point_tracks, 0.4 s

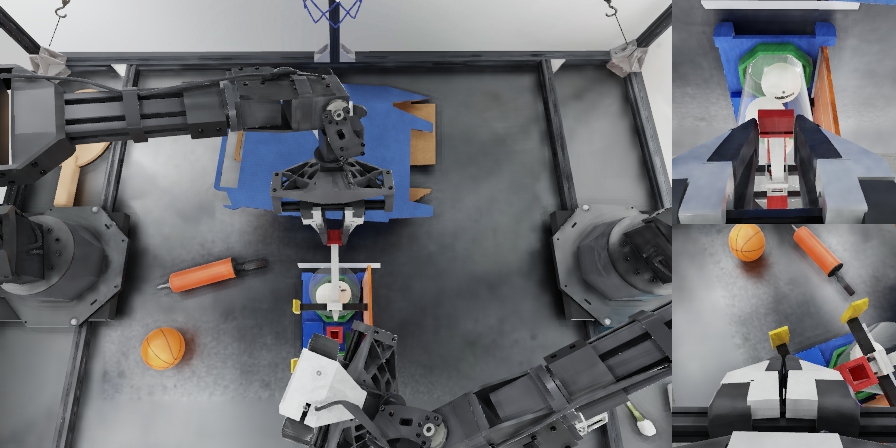R -29 189 511, -57 0 82, 35 -90 25, 0. L -2 17 564, 2 68 74, 100 -2 -1, 20. Camera 688, -1 -29 -96
0: (373.0, 404.5, 0.412)
1: (310.5, 377.5, 0.508)
2: (316.2, 362.2, 0.513)
10: (332.4, 170.6, 0.475)
11: (348.3, 235.4, 0.563)
12: (320.5, 235.9, 0.564)

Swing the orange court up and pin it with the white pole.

0: (370.6, 403.5, 0.416)
1: (309.3, 377.8, 0.512)
2: (315.0, 362.6, 0.517)
10: (333.4, 213.7, 0.463)
11: (344.9, 273.6, 0.551)
12: (324.8, 273.8, 0.551)
